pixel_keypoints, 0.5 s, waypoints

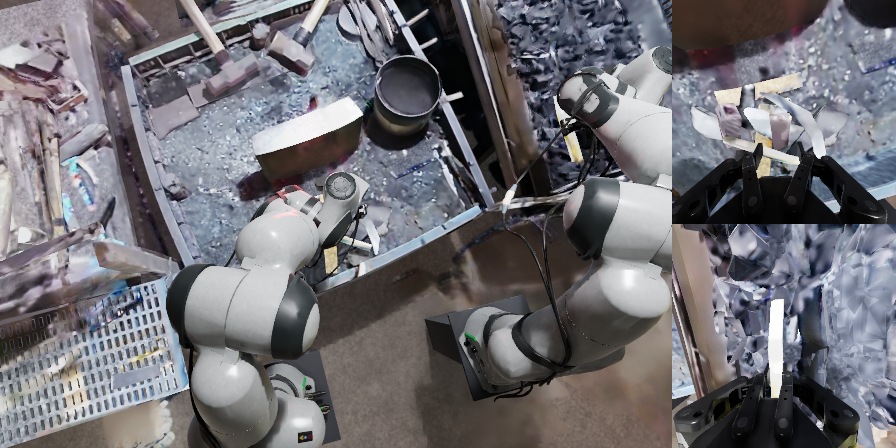R 654 -261 1120, 2 15 99, 97 -24 1, 22. L 19 -10 1223, 2 21 98, 99 -16 1, 60. Camera 1304, 0 -18 -98

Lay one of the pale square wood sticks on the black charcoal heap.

R756329511728356511734353510 L507481508517491508494496507
